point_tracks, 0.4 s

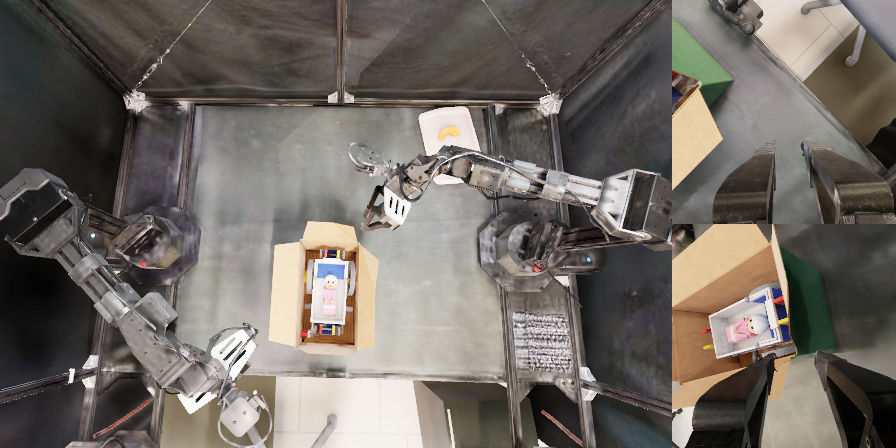R 64 -7 796, -59 50 64, 22 -66 72, 27. L -182 280 725, 20 39 90, -70 70 -15, 18. Camera 987, -1 -21 -98
0: (406.1, 189.3, 0.719)
1: (364.5, 228.2, 0.779)
2: (368.0, 213.8, 0.812)
10: (211.3, 365.2, 0.618)
11: (235.0, 375.9, 0.723)
12: (249.4, 361.2, 0.728)

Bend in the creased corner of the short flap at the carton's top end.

0: (405.1, 187.3, 0.719)
1: (362.8, 226.3, 0.777)
2: (366.4, 211.8, 0.811)
10: (211.5, 365.3, 0.618)
11: (235.1, 376.0, 0.723)
12: (249.6, 361.2, 0.728)
